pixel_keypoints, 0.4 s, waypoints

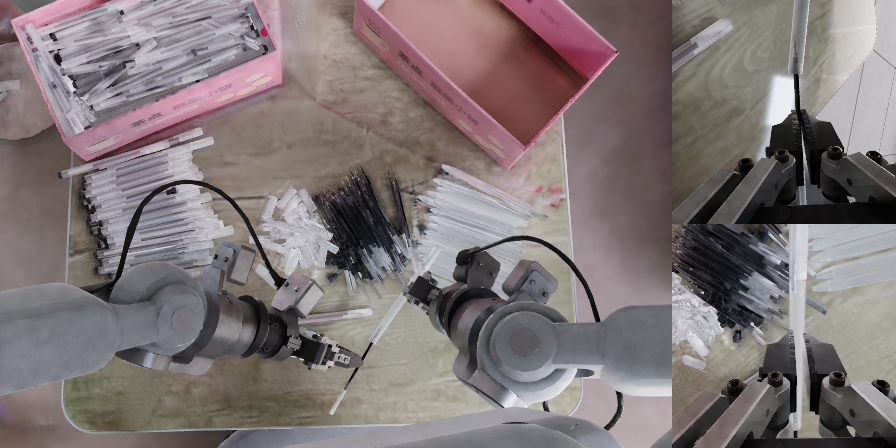R 92 86 1137, -30 -8 95, 76 59 29, 9. L 23 170 1121, 68 31 66, 65 17 -74, 3. Camera 1204, 0 -16 -99

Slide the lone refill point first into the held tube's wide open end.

R613628499567599500578612498 L451662505527697505518689503
